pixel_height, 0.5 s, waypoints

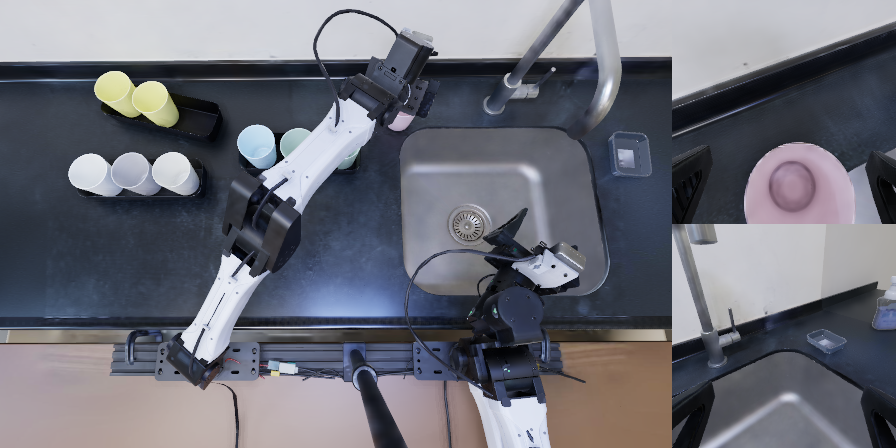R 342 582 127, 62 9 78, 78 6 -62, 94. L 137 647 453, 33 69 64, 90 -3 -43, 93. Camera 763, -1 97 24, 100 1 0

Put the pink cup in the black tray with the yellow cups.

L407097072496503501501
